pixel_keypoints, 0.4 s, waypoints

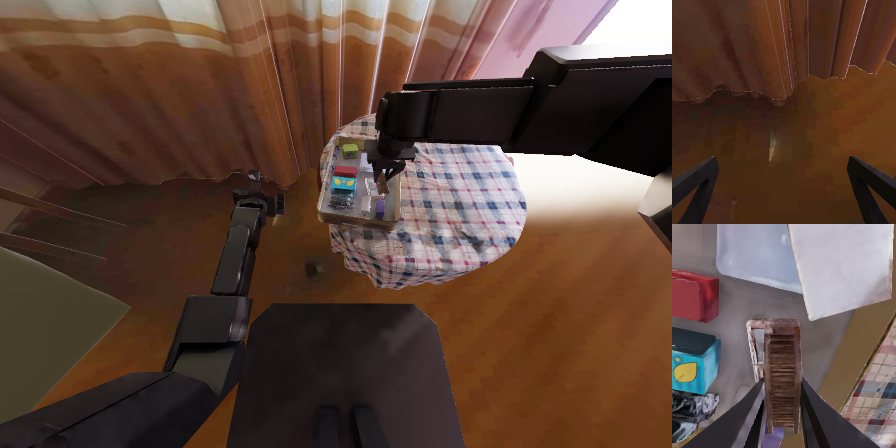R 117 -121 489, 0 50 87, 100 -6 4, 25. L -239 -97 631, -8 -49 87, 99 6 13, 99. Base. Camera 418, 0 -50 -87

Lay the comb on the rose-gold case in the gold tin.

R555377527537437523550435522 L419480500447459500411455500 B500500500
